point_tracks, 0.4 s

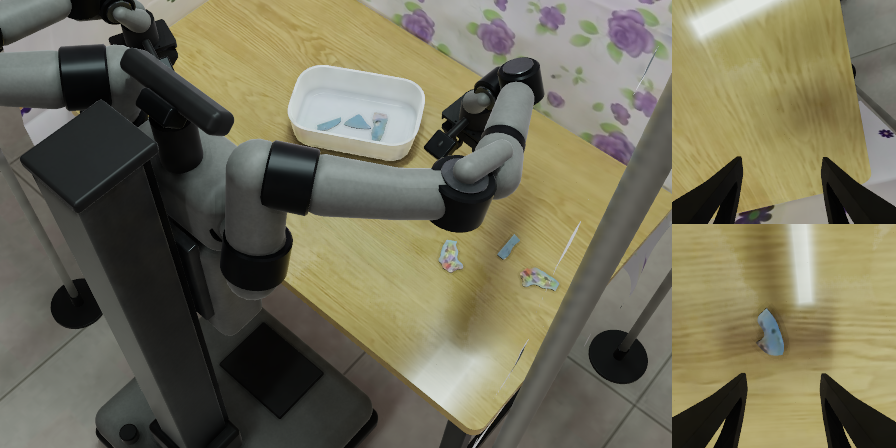R 240 -131 1508, 1 55 84, -69 -60 40, 46. L -332 -266 1507, 0 55 84, -88 39 -26, 50. Base. Camera 1260, 0 -55 -84
0: (477.8, 107.2, 1.407)
1: (483.2, 161.7, 1.495)
2: (455.6, 141.0, 1.521)
10: (138.8, 26.7, 1.406)
11: (133.6, 83.2, 1.498)
12: (170.0, 69.7, 1.516)
base: (0.000, 0.000, 0.000)

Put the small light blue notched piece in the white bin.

0: (485.6, 113.2, 1.410)
1: (490.7, 167.6, 1.497)
2: (462.8, 146.4, 1.524)
10: (138.7, 26.7, 1.406)
11: (133.5, 83.2, 1.498)
12: (170.1, 69.7, 1.516)
base: (0.000, 0.000, -0.001)
